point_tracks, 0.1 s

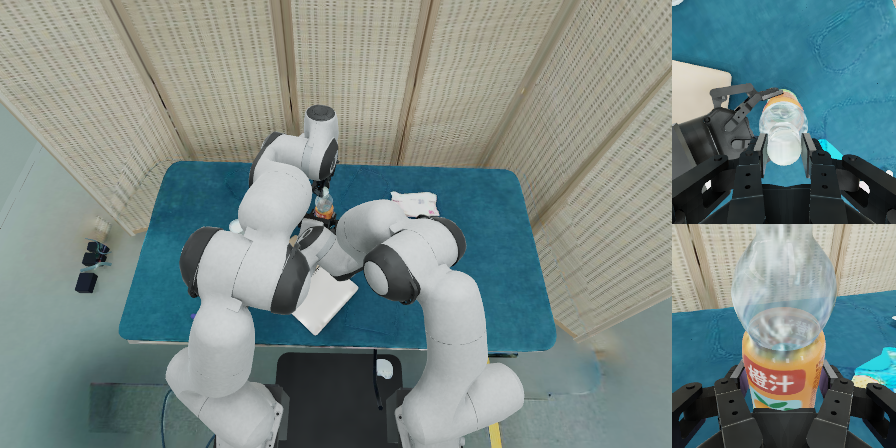R -41 -34 1345, 22 -56 80, 97 22 -12, 57. L -40 -112 1221, -1 48 88, 51 -75 42, 29. Camera 1228, 1 -50 -87
0: (315.0, 234.3, 1.250)
1: (313.4, 211.7, 1.350)
2: (334.8, 216.4, 1.341)
10: (322.4, 165.1, 1.115)
11: (327.1, 182.8, 1.231)
12: (319.0, 194.0, 1.211)

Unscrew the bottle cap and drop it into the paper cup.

0: (315.0, 234.3, 1.250)
1: (319.0, 213.0, 1.347)
2: (329.2, 215.2, 1.343)
10: (323.9, 164.6, 1.115)
11: (325.9, 186.3, 1.224)
12: (323.5, 191.3, 1.215)
